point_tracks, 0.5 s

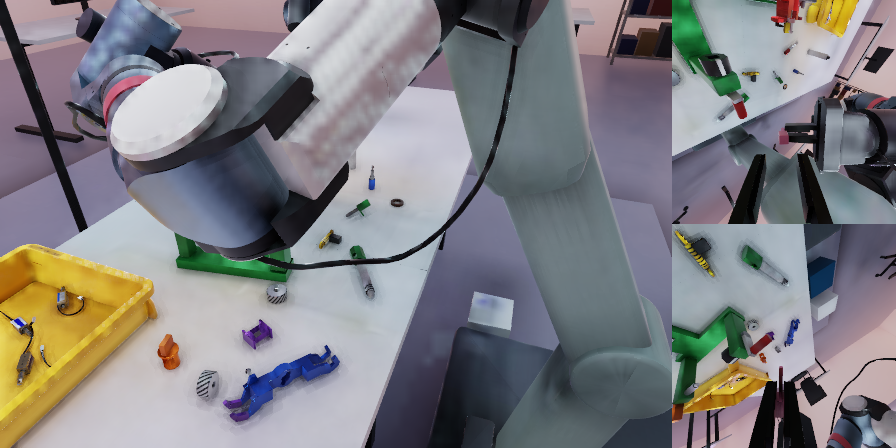R -39 -124 735, -4 99 -13, 65 -8 -76, 3. L -89 -127 677, 56 21 80, 9 -98 19, 30. Camera 538, -1 -84 -54
0: (315.6, 79.6, 0.750)
1: (308.2, 150.2, 0.744)
2: (316.9, 147.3, 0.726)
10: (215.8, 107.1, 0.581)
11: (279.2, 124.6, 0.682)
12: (275.4, 155.5, 0.673)

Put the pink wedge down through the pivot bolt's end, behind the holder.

0: (315.6, 79.8, 0.750)
1: (308.8, 150.2, 0.742)
2: (316.2, 147.8, 0.727)
10: (223.6, 108.6, 0.591)
11: (285.1, 126.6, 0.692)
12: (281.4, 156.6, 0.682)
